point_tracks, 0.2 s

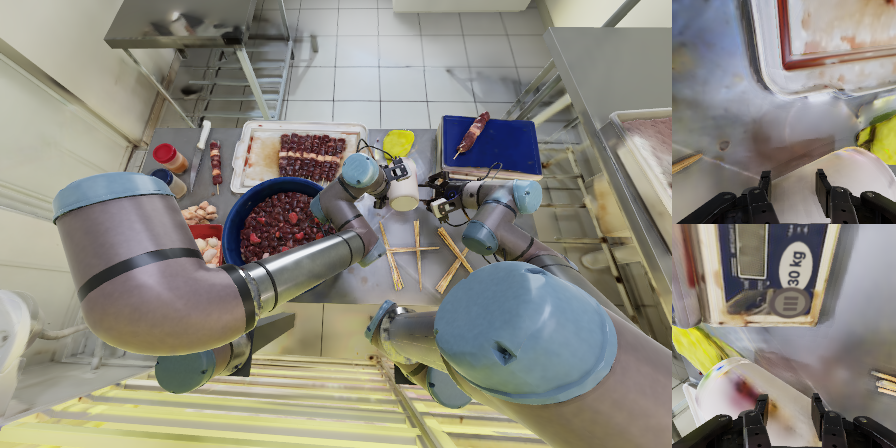R 294 -105 789, -45 -15 88, -1 99 16, 44. L 174 -114 797, 41 2 91, 14 -99 -3, 44. Camera 812, -2 -30 -95
0: (453.5, 194.4, 0.683)
1: (422.7, 183.7, 0.784)
2: (421.3, 202.6, 0.794)
10: (378.0, 184.7, 0.687)
11: (387.7, 181.7, 0.796)
12: (385.0, 200.2, 0.798)

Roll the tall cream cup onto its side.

0: (449.5, 203.0, 0.703)
1: (421.1, 187.5, 0.797)
2: (418.9, 205.7, 0.815)
10: (377.3, 193.1, 0.704)
11: (388.0, 185.1, 0.807)
12: (384.7, 203.1, 0.817)
